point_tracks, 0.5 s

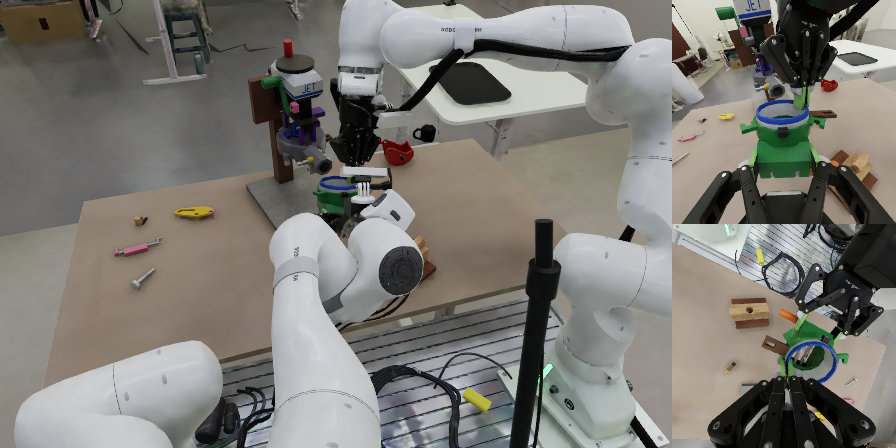R 37 -99 1015, -5 94 34, -75 20 -64, 5. L 13 -21 980, -21 -24 95, 98 -5 21, 73. Camera 834, 0 -75 -66
0: (357.4, 118.9, 0.974)
1: (358.1, 176.2, 1.023)
2: (349.6, 177.8, 1.007)
10: (357.7, 228.4, 0.866)
11: (364.7, 212.4, 0.990)
12: (319.8, 214.5, 0.970)

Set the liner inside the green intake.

0: (357.5, 120.2, 0.974)
1: (360.4, 176.9, 1.028)
2: (347.1, 179.4, 1.003)
10: (357.5, 228.5, 0.867)
11: (355.0, 212.9, 0.986)
12: (329.5, 214.1, 0.975)
